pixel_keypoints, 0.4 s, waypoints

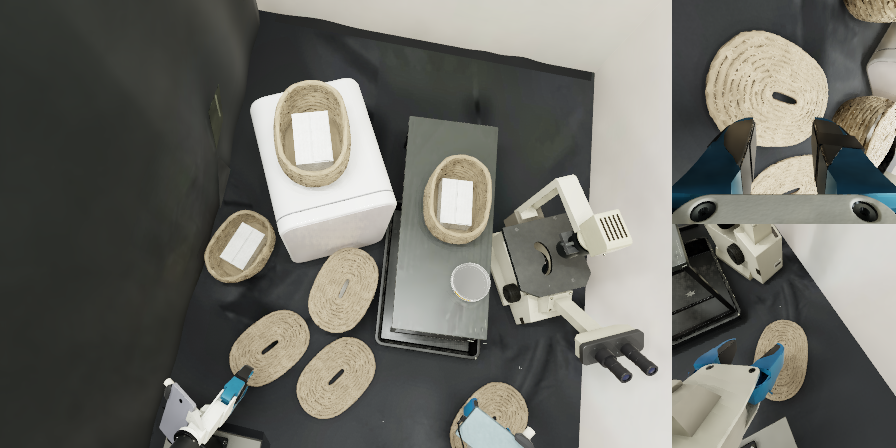R 363 465 1028, 45 -23 86, 77 59 -25, 73. L -223 381 1071, 32 -35 88, 34 -82 -45, 46. Camera 1232, 0 -28 -96

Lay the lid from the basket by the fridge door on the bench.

R644843500636774499668811501 L425728568462667516456681541
